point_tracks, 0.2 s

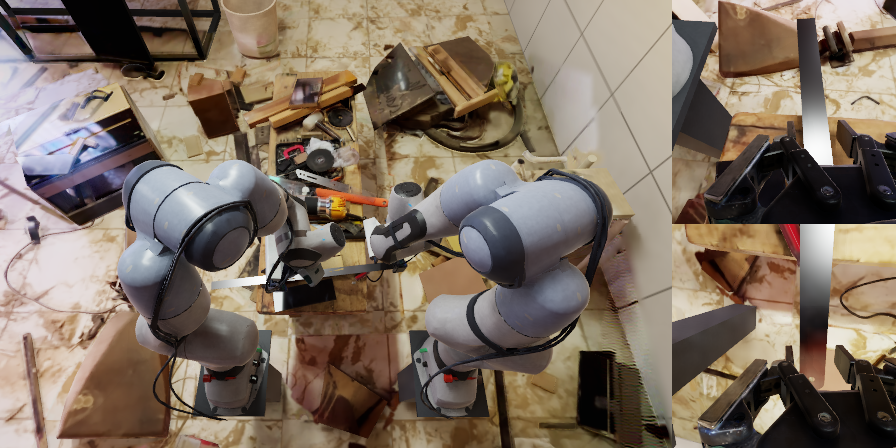R 190 129 1177, 2 63 77, -10 -77 63, 47. L -224 175 1151, -67 43 60, -12 -87 48, 48. Camera 1118, 0 -48 -88
0: (398.5, 241.9, 1.084)
1: (396.6, 272.6, 1.156)
2: (392.4, 255.4, 1.198)
10: (287.7, 265.5, 1.079)
11: (265.0, 269.1, 1.168)
12: (265.6, 289.2, 1.135)

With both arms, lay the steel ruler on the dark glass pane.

0: (398.6, 242.3, 1.083)
1: (396.9, 273.1, 1.155)
2: (392.5, 255.8, 1.197)
10: (287.3, 265.4, 1.078)
11: (264.5, 269.0, 1.167)
12: (265.1, 289.1, 1.134)
